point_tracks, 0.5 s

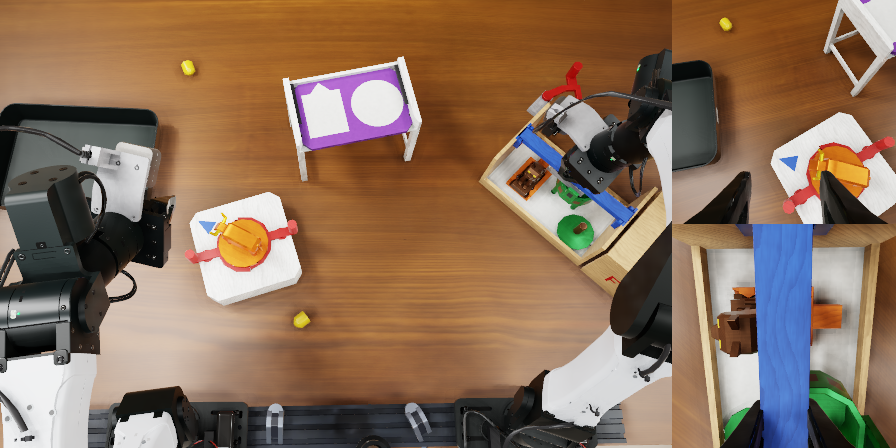R 357 -83 870, -15 16 98, 71 -67 22, 20. L -221 -27 694, 17 -44 88, 97 23 -7, 36. Camera 903, 0 -30 -95
0: (620.2, 146.9, 0.753)
1: (561.8, 178.2, 0.865)
2: (577.9, 161.1, 0.874)
10: (103.2, 248.7, 0.589)
11: (176.9, 206.6, 0.692)
12: (133.5, 196.5, 0.696)

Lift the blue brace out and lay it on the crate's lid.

0: (638.0, 130.7, 0.709)
1: (576.7, 163.0, 0.823)
2: (588.6, 150.4, 0.830)
10: (103.3, 248.7, 0.589)
11: (177.2, 206.6, 0.692)
12: (133.4, 196.3, 0.696)
